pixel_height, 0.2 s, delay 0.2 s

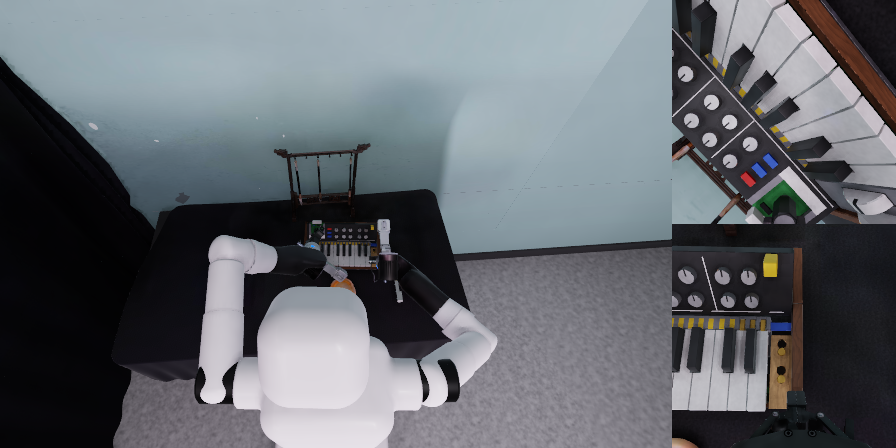R 153 1180 651, 1 82 57, 100 0 -1, 0. L -92 1158 751, 4 55 84, -66 64 -39, 23. Camera 1257, -1 82 57, 100 1 0

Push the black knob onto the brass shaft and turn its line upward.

R379258077500500500500 L316234097499505507477
